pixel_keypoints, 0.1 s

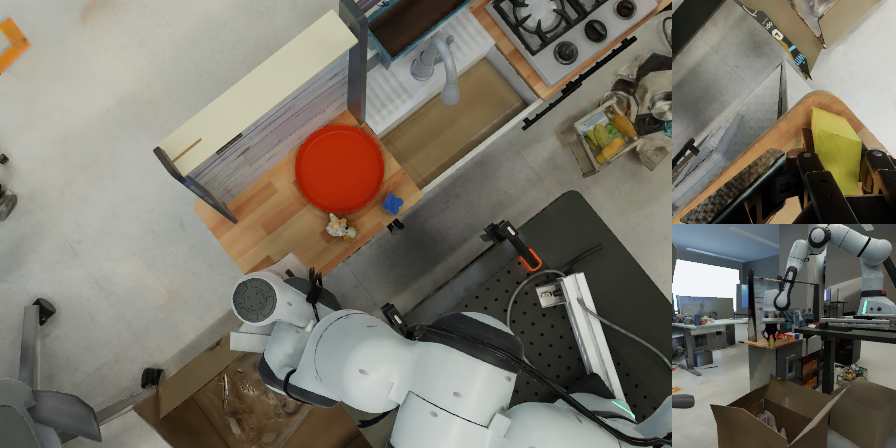R -123 143 1379, 0 8 100, -100 -8 1, 27. Camera 1400, 0 -8 -100

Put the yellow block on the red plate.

R437605479449604481439603481
